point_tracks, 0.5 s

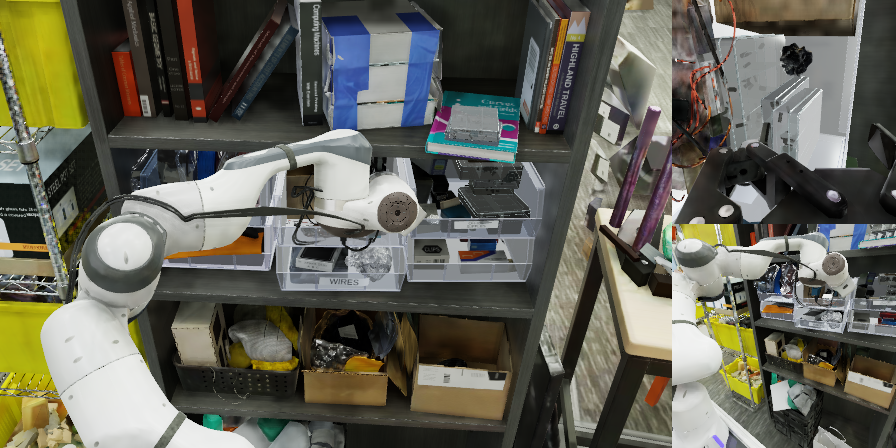R 85 -96 1350, -4 -23 97, 0 -97 -23, 87. Camera 1285, 0 -83 -56
0: (380.5, 189.4, 1.233)
1: (374.4, 204.0, 1.362)
2: (375.1, 155.5, 1.338)

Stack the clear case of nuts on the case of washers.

0: (382.8, 188.9, 1.240)
1: (377.6, 203.7, 1.369)
2: (378.2, 155.2, 1.345)
